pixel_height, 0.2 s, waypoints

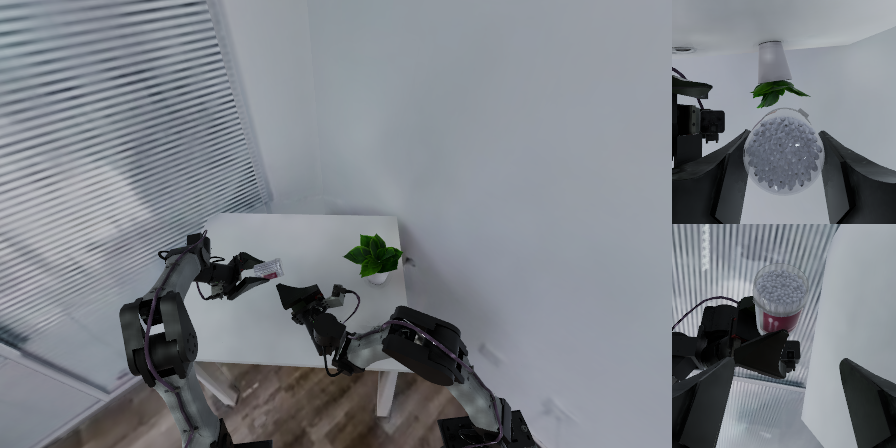R -161 722 438, -46 -7 88, 16 97 16, 87. L -243 718 506, 70 66 28, -26 -14 96, 52. Camera 867, -2 71 70, 100 3 0

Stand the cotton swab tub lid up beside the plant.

R287291150500500503500 L266275147495501493487
